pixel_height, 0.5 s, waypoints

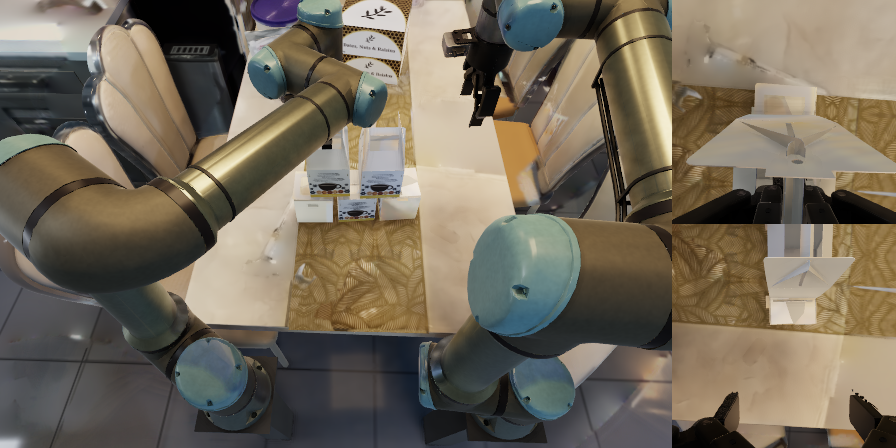R 270 574 642, 0 100 0, -3 0 100, 88. L -33 675 649, 0 100 0, -2 0 100, 10. Camera 942, -1 85 53, 100 2 0

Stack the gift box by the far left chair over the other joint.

R470109368500500500499 L329146255500500500501
